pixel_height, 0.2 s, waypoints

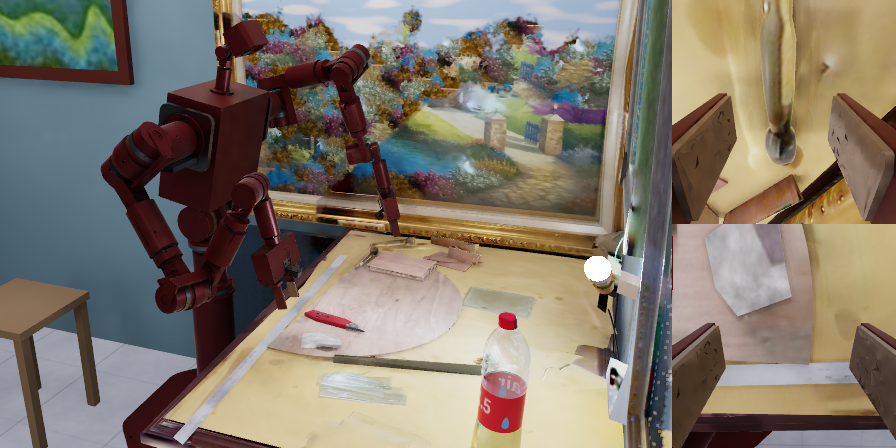R -115 720 1457, 23 97 -7, -37 2 -93, 58. L 197 796 2118, 25 97 3, -9 -1 100, 41. Camera 853, 0 34 94, 100 0 0

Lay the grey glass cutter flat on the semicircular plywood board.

R288298133500501500501 L394237032500500501501
